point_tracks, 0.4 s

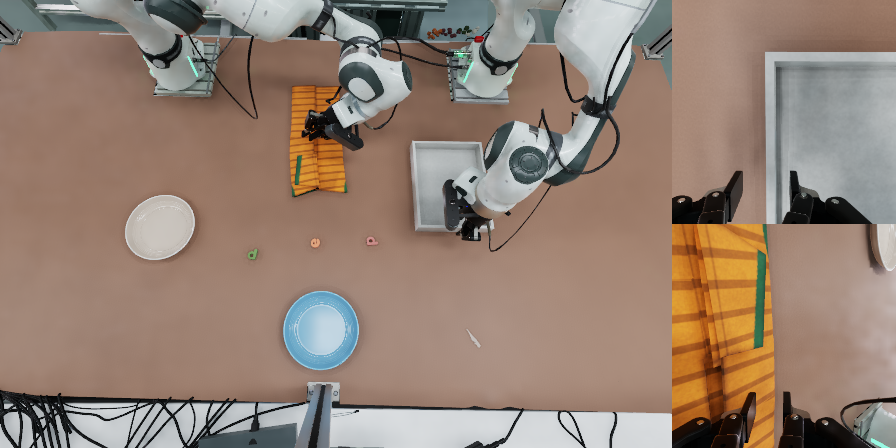R -85 -273 1001, -72 22 66, -70 -23 -68, 27. L 351 5 923, -2 32 95, 3 -95 32, 44. Camera 930, 1 -32 -95
0: (336.5, 118.0, 0.922)
1: (314.0, 138.1, 1.017)
2: (302.5, 131.8, 0.985)
10: (478.2, 210.4, 0.809)
11: (458.9, 215.1, 0.933)
12: (461.0, 236.5, 0.913)

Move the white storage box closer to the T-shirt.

0: (336.4, 118.1, 0.922)
1: (313.9, 138.1, 1.017)
2: (302.5, 131.9, 0.985)
10: (478.4, 209.7, 0.810)
11: (459.1, 214.4, 0.934)
12: (461.2, 235.7, 0.914)
